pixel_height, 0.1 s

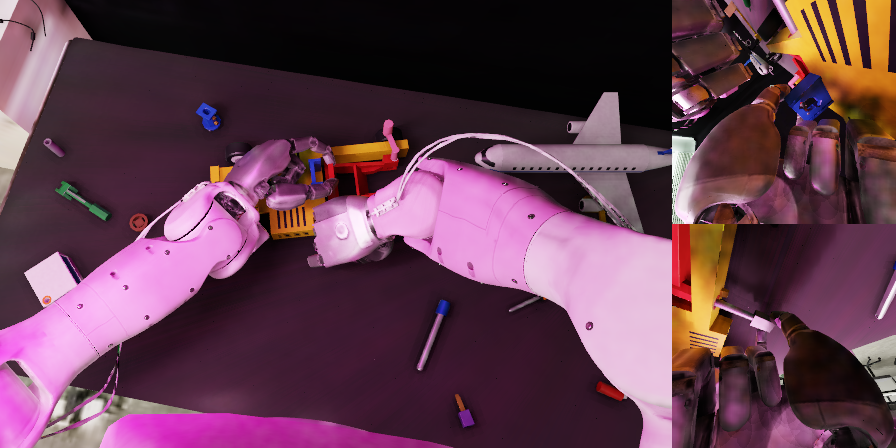R 8 766 190, -4 99 10, 100 4 -7, 17, tips -45 -83 196, -44 -109 196, -26 -78 97, -6 -81 91, 13 -87 80. L -6 723 311, 84 54 8, -17 12 98, 22, tips -48 83 192, -49 115 193, -28 80 95, -8 83 91, 11 89 80. Camera 802, 0 95 30, 100 0 0

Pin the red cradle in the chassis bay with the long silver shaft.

R341254036500500500483t500500500i500500500 L332173079500500500478i500500500m500500500r500500500
